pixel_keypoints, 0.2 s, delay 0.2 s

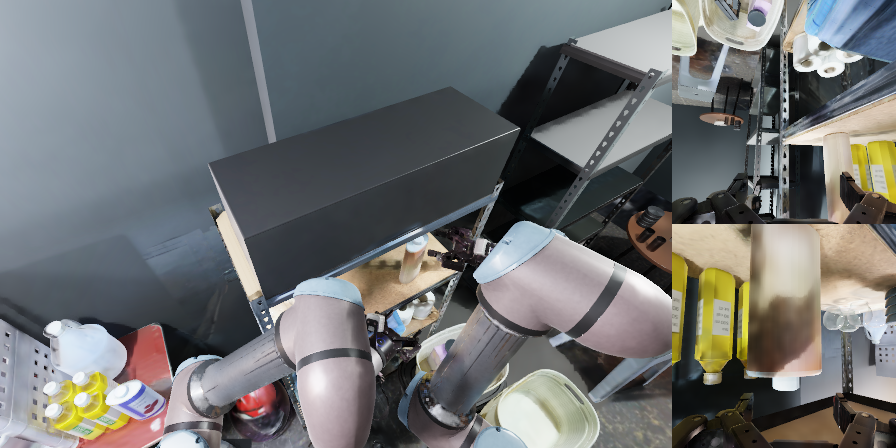R 282 53 991, -91 -23 34, -40 68 -61, 78. L 199 279 962, 65 -32 69, -74 -50 46, 87. Camera 989, -2 -66 -75

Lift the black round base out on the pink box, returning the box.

R649552476607533497601565500 L546681500553627502586665498
